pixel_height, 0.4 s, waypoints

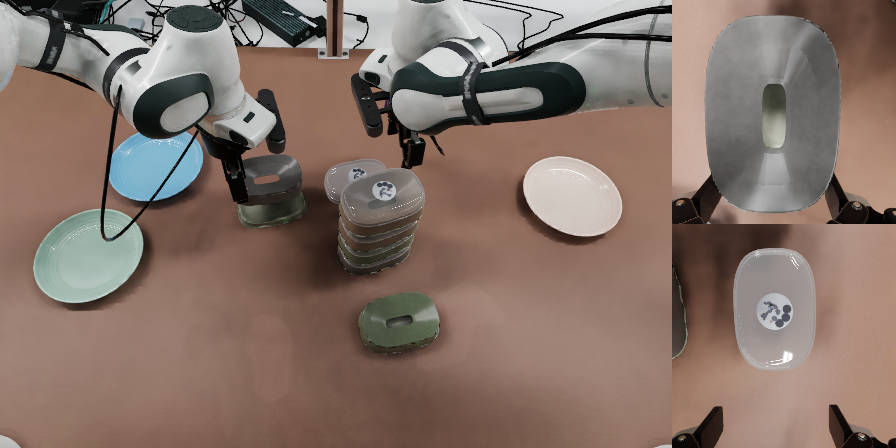R 136 716 597, 1 100 4, -24 -3 97, 88. L -178 716 512, 0 100 -1, 26 -1 -97, 84. Camera 802, 1 86 51, 100 -1 0

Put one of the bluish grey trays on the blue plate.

R399151085500500500501 L236177099501500500486
